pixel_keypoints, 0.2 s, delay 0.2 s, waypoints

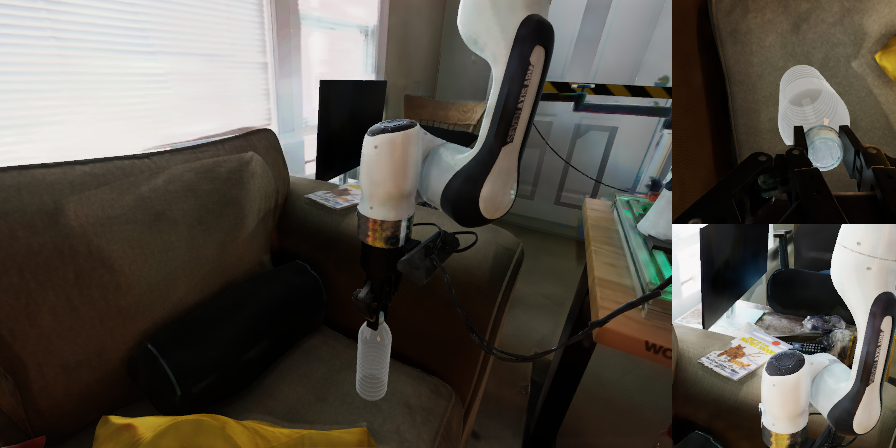R 77 174 601, 0 91 42, -61 33 -72, 29. Camera 469, 1 -91 -42

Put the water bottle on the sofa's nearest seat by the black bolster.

R545570516544646498539655533
